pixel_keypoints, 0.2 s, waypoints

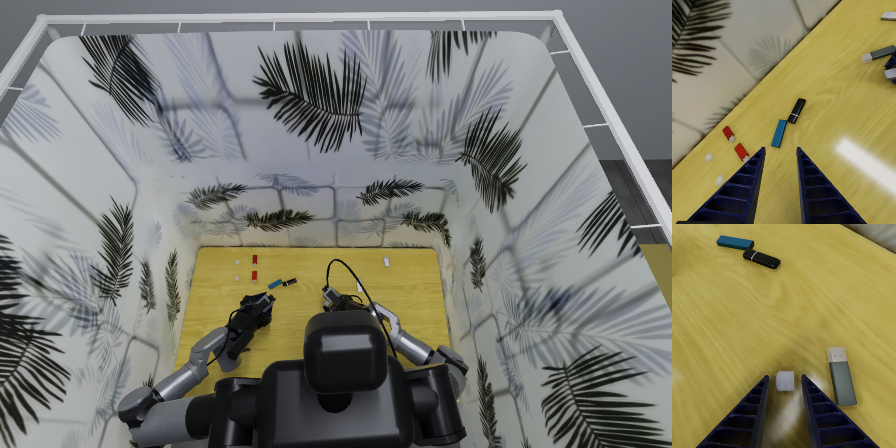R -33 309 1457, -55 -6 83, 65 -65 39, 34. L -243 264 1359, 35 -40 84, 69 72 5, 33. Camera 1422, 0 -51 -86

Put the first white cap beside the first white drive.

R509630500490622505493616496 L415639500439618500427599500
